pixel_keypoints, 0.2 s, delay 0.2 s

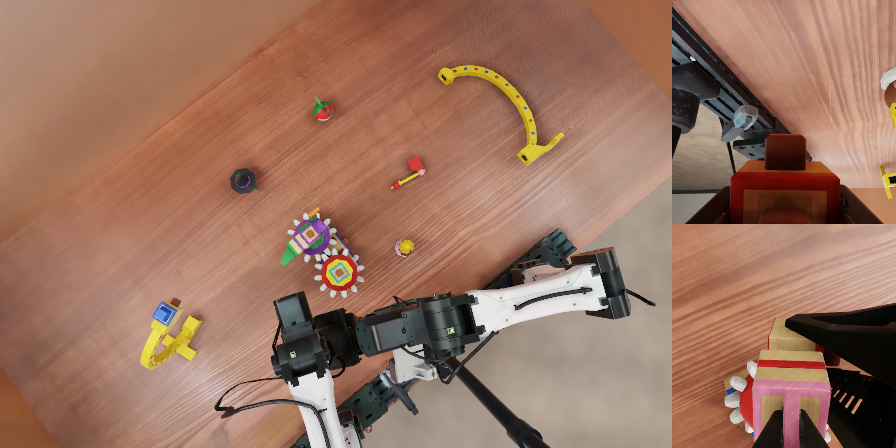R 79 186 1026, -31 21 93, -91 23 -35, 5. L 49 201 1091, 59 -8 80, -30 -95 12, 31. Camera 1273, 0 -9 -100

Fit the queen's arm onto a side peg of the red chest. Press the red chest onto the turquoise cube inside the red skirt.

R570648507548651506537655508 L489680499525648496528662499
